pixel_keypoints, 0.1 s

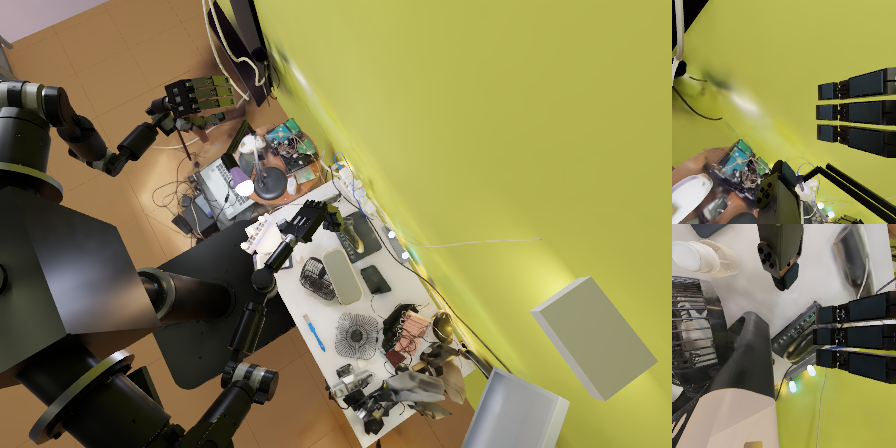R -67 36 1204, 35 62 70, -88 46 3, 55, tips -111 -59 135, -118 -123 136, -92 -141 136, -69 -161 129. L -381 -397 1123, 65 -25 72, 54 -52 -67, 65, tips -112 58 136, -123 130 137, -98 150 137, -75 170 130. Camera 1278, 0 -26 -97

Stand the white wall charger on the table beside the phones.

R465485503487509504471522504t500500500r499499500 L356328500394316503386339497t500500500i499501500m499501500r500500500
